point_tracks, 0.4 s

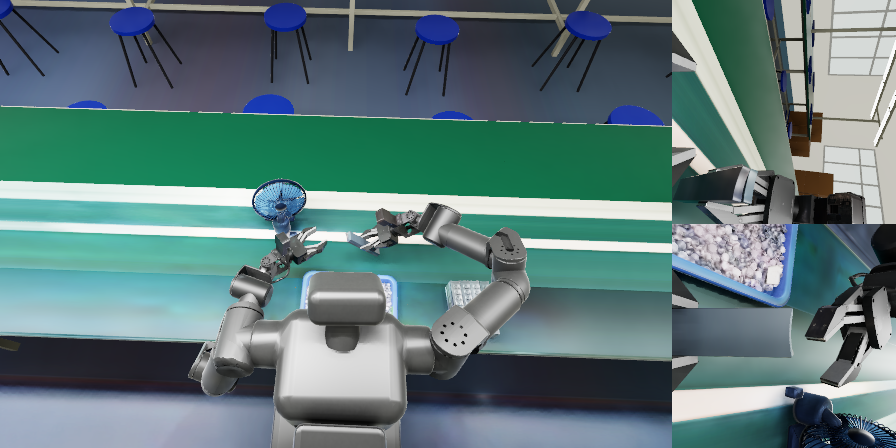R 101 68 1317, -78 38 50, -10 -86 49, 33. L -59 44 1297, 79 -48 39, 61 67 -42, 57. Camera 1306, 1 -49 -87
0: (393.1, 230.6, 1.257)
1: (365.3, 249.8, 1.304)
2: (363.2, 236.5, 1.330)
10: (290.7, 253.8, 1.250)
11: (325.9, 244.1, 1.280)
12: (312.8, 229.0, 1.313)

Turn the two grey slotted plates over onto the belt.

0: (398.0, 233.9, 1.281)
1: (365.5, 245.3, 1.306)
2: (364.7, 240.3, 1.316)
10: (302.4, 253.0, 1.283)
11: (338.4, 250.2, 1.295)
12: (329.8, 233.0, 1.331)
